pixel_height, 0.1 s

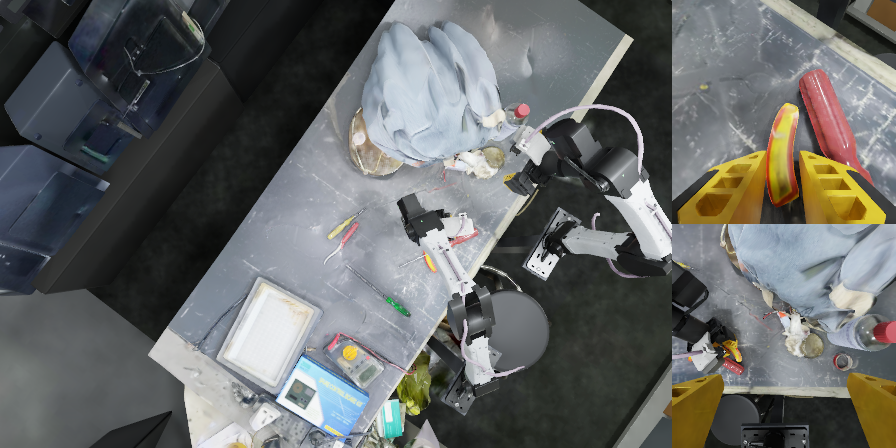R 431 1058 214, -38 90 23, 55 2 83, 94. L 335 1335 75, 66 74 12, 17 1 -99, 24. Camera 1356, 0 100 6, 100 0 0

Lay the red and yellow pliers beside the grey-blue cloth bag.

R520161298500500500500 L455229016497501494476
